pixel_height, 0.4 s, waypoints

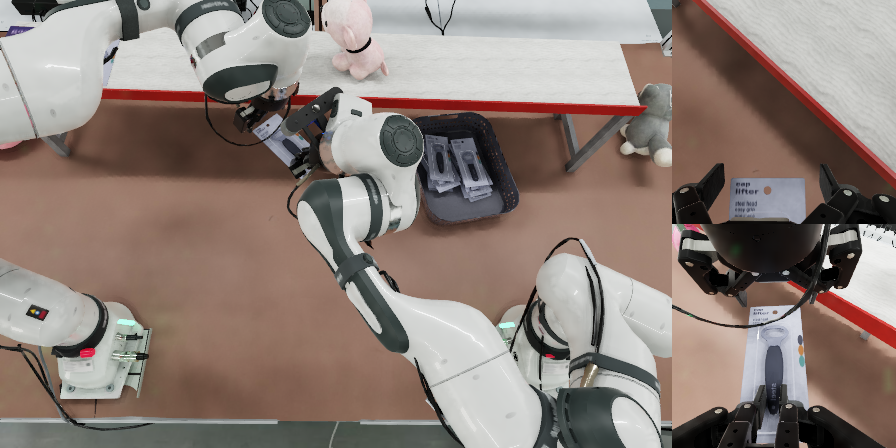R -53 738 471, -43 78 45, 74 2 68, 17. L -141 744 571, -23 94 24, 73 1 68, 89. Camera 1075, 2 92 40, 100 -2 0

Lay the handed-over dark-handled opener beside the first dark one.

R304156336502501500483 L263117334501500500501
